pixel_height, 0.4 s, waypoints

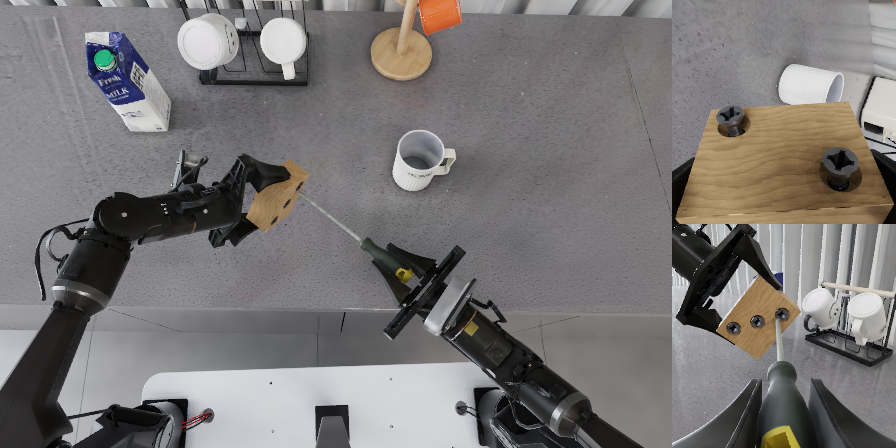R 84 623 159, -74 -1 67, 67 -5 74, 27. L -96 616 255, 72 57 40, 40 -81 43, 88. Camera 789, 1 94 33, 100 -1 0

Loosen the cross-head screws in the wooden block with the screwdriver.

R387263170590502420473 L271202173498505499459
